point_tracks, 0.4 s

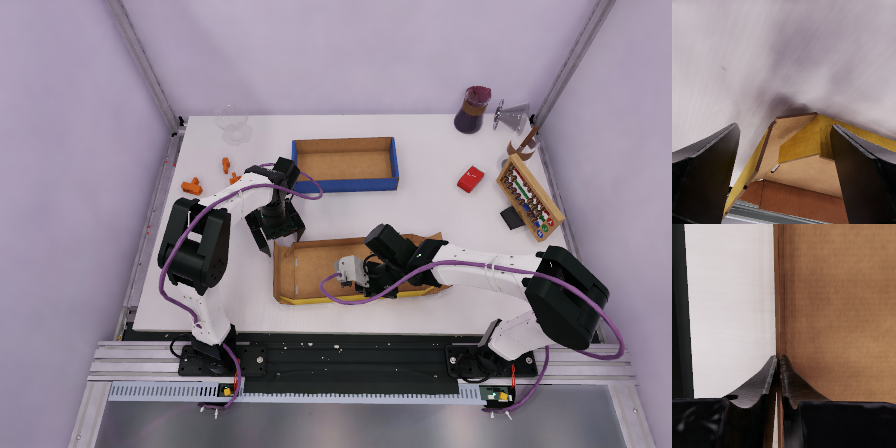R 80 168 962, -56 43 71, -6 -87 48, 3. L -142 55 1044, -8 43 90, 88 -39 27, 73. Camera 966, -2 -49 -87
0: (403.1, 277.0, 0.877)
1: (369.7, 298.2, 0.956)
2: (368.7, 289.2, 0.967)
10: (279.5, 225.1, 0.937)
11: (297.8, 237.6, 1.057)
12: (265.2, 252.2, 1.032)

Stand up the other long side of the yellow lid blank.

0: (402.6, 275.7, 0.883)
1: (369.4, 293.5, 0.967)
2: (369.1, 285.6, 0.976)
10: (287.3, 224.9, 0.927)
11: (299.6, 241.3, 1.046)
12: (270.4, 257.0, 1.010)
